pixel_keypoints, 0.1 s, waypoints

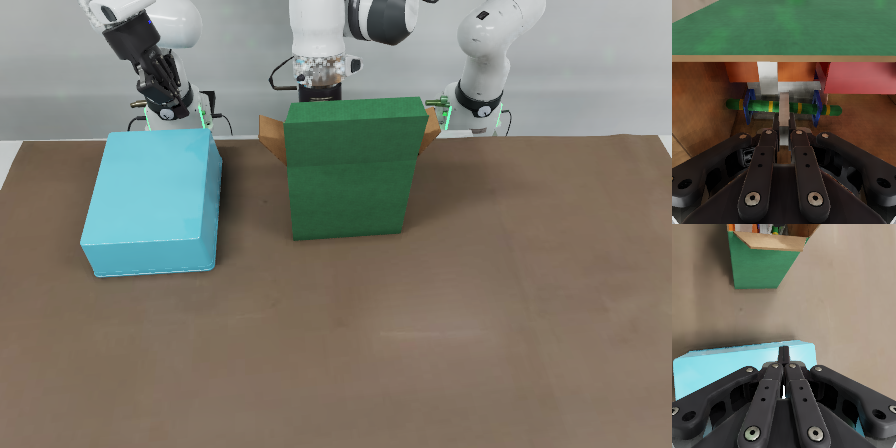R -269 -196 864, 37 73 57, -1 62 -79, 1. L -25 -105 944, 2 83 55, 99 -7 7, 11. Camera 889, 2 -59 -81

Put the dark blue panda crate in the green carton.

R305235500347329498344335502 L485326500499416501475418499
